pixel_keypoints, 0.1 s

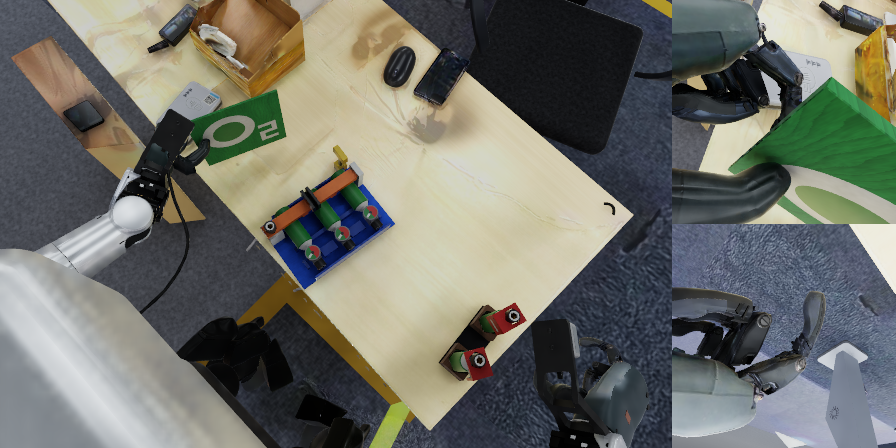R 329 193 663, -15 -15 98, 82 -57 4, 51, tips 23 91 131, 2 162 142, -23 94 76, -48 99 82, -69 120 74. L -240 -158 860, 82 -22 52, 41 87 -28, 0, tips 20 -68 82, 7 -121 129, -18 -102 65, -33 -120 76, -54 -128 64. Camera 901, 0 -30 -95

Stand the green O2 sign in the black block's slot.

R793767500708724500749677500i500499500 L305386500374378501371368499i500500500
